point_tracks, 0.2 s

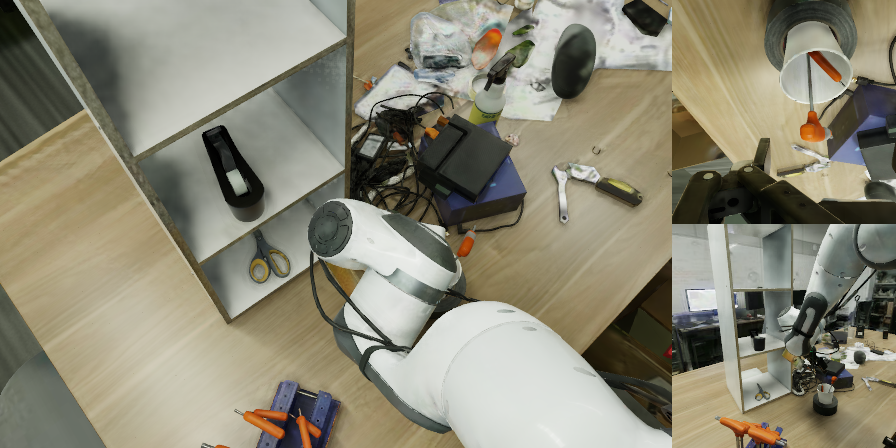R 156 52 953, 47 14 87, -50 -77 40, 88. Camera 1115, -1 -45 -89
0: (400.8, 247.1, 0.848)
1: (445.0, 280.1, 0.931)
2: (409.7, 230.1, 0.974)

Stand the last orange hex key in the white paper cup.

0: (402.4, 247.9, 0.846)
1: (445.9, 281.3, 0.929)
2: (410.6, 230.9, 0.972)
